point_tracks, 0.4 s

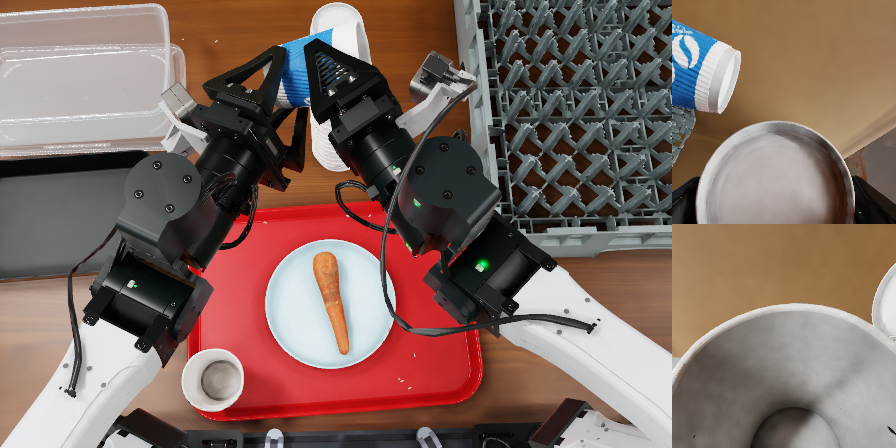R -9 -146 595, -51 -81 27, 21 19 96, 70. L -47 -136 602, 47 -83 29, -27 -44 -86, 66. Camera 910, 0 -31 -95
0: (394.4, 170.4, 0.562)
1: (314.7, 48.6, 0.552)
2: (336.3, 89.1, 0.638)
10: (221.2, 184.1, 0.568)
11: (270.9, 51.8, 0.565)
12: (300.7, 109.0, 0.639)

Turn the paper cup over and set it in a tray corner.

0: (433.1, 169.3, 0.564)
1: (347.6, 53.4, 0.555)
2: (369.2, 88.2, 0.639)
10: (201.0, 215.8, 0.559)
11: (249.8, 78.3, 0.552)
12: (284.9, 137.7, 0.633)
